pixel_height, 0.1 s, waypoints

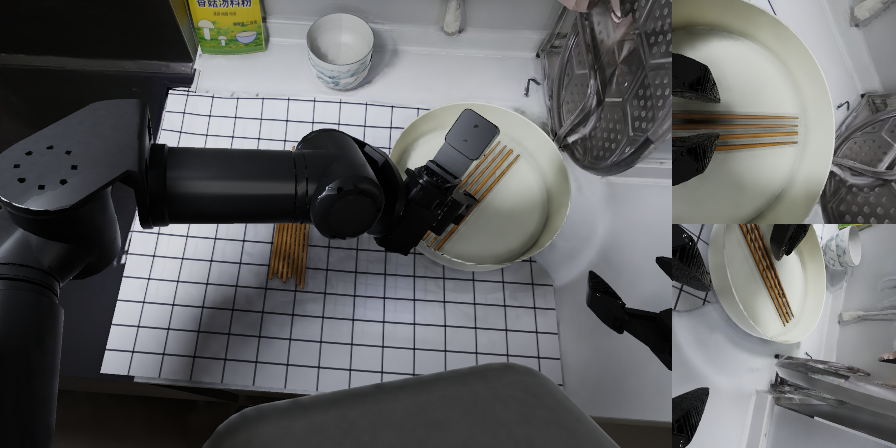R 387 643 204, -15 57 81, 98 -2 20, 92. L 188 700 344, 44 75 50, 75 0 -66, 29. Camera 771, 0 93 38, 100 0 0

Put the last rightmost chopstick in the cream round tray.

L431206129500500499501
